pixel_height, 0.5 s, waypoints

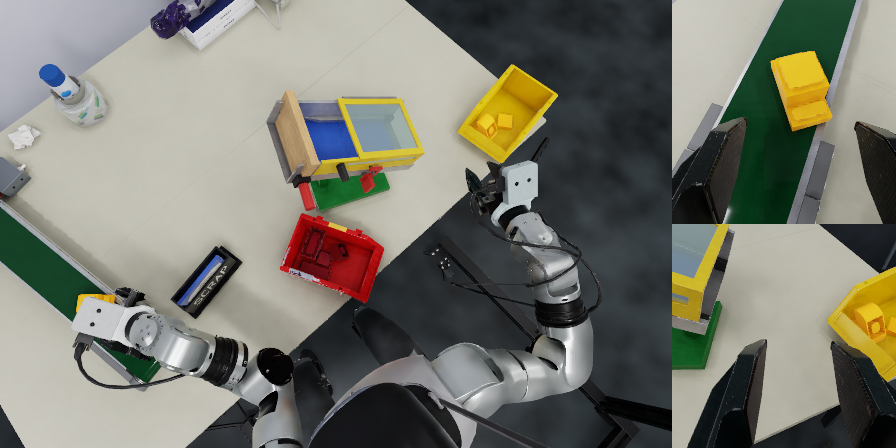R 251 672 280, -30 34 89, 95 3 30, 37. L -382 713 41, -79 55 26, 31 0 95, 61. Camera 823, 0 96 26, 100 0 0

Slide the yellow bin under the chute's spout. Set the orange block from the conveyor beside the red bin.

R506154134498535497501 L109312110500500500501
